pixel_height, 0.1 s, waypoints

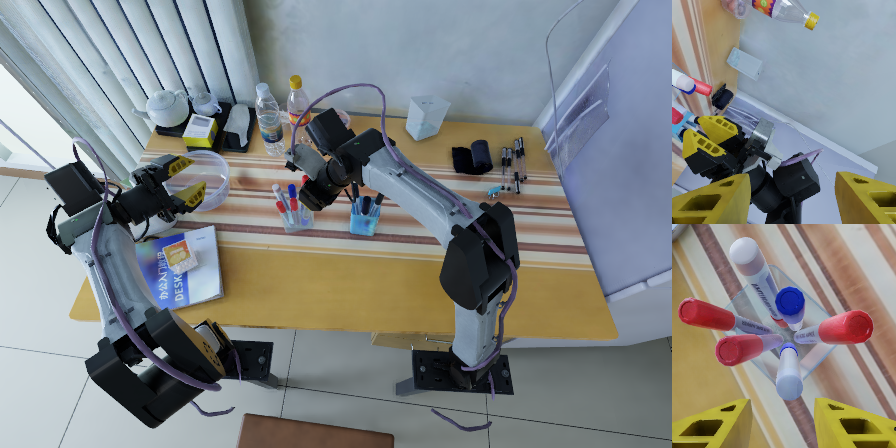R -43 663 428, -43 88 20, 52 6 85, 31. L -259 541 391, 67 18 72, -25 -86 45, 43. Camera 826, 1 88 47, 100 -1 0

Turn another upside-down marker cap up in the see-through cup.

R310198135503502500501 L194175284501500500501
